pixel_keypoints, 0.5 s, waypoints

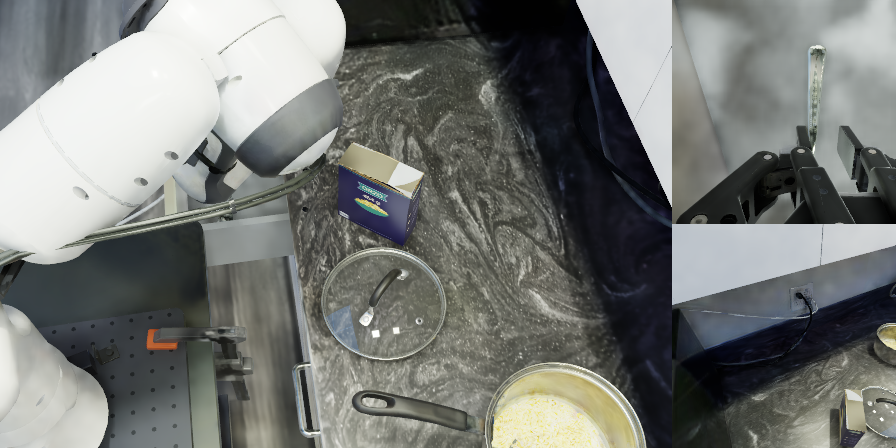R -179 -90 1325, 2 37 93, 99 11 -6, 27. Camera 943, 0 -53 -85

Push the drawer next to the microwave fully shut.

R370354425379380437391388437
